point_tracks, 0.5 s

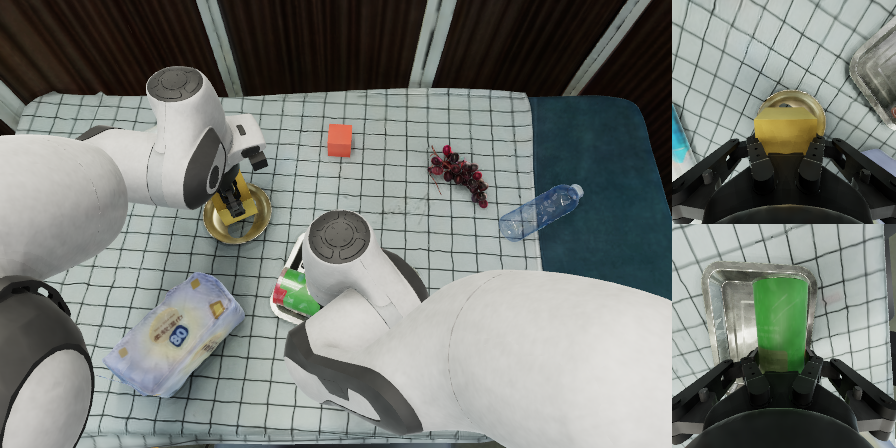R -1 142 802, -1 39 92, -34 86 -37, 64. L -200 -53 873, 1 38 93, 43 84 -35, 57. Camera 846, 0 -39 -92
0: (336.3, 286.0, 0.691)
1: (343.2, 282.5, 0.818)
2: (327.2, 326.9, 0.786)
10: (216.5, 165.2, 0.761)
11: (239.1, 213.0, 0.859)
12: (225.2, 180.3, 0.886)

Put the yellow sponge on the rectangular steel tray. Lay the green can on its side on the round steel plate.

0: (337.9, 266.3, 0.587)
1: (342.2, 277.2, 0.706)
2: (332.9, 303.9, 0.689)
10: (197.0, 131.5, 0.658)
11: (221.1, 181.5, 0.762)
12: (213.8, 164.3, 0.775)
